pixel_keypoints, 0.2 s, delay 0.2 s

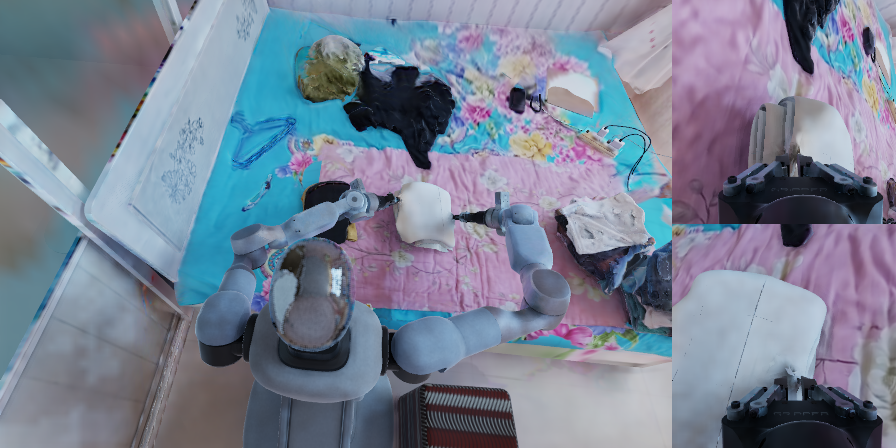R 466 -26 1413, -39 -3 92, 92 3 39, 15. L 243 -91 1412, 65 -8 76, 67 -40 -62, 10. Camera 1273, 2 -51 -86

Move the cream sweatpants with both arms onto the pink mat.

R642494516617492516622492512 L551477517569473518565476513
